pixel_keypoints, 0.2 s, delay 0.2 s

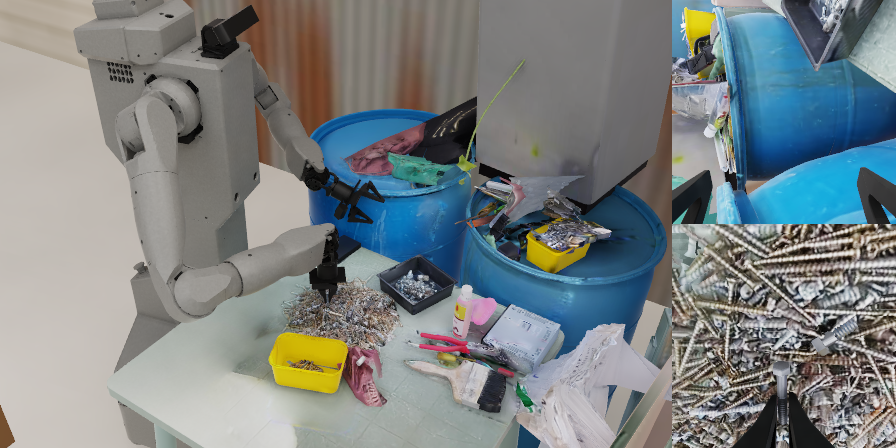R -25 215 1956, 0 82 57, 100 -3 5, 7. L 122 -42 2107, 87 49 -6, -35 69 64, 89. Camera 1317, 0 -83 -56

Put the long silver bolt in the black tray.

R494544487492594488498594488
